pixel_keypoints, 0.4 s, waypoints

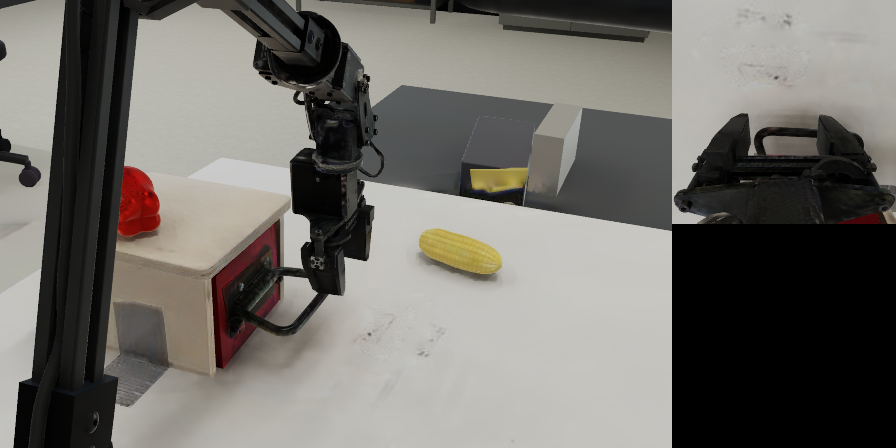R 5 33 661, 2 86 50, -36 47 -80, 55. Camera 399, 0 -90 -45

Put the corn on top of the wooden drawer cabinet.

R610307609630440606591508633
